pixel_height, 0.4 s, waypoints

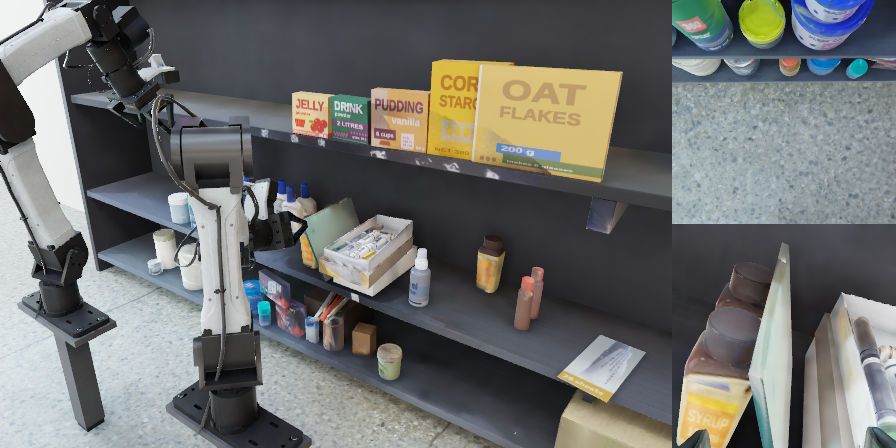R -86 427 969, 57 18 80, 80 -34 -50, 51. L -377 254 1095, 29 89 36, 80 -2 -60, 98. Camera 565, 0 40 92, 100 0 0

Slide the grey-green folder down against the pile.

R296229125499506499498
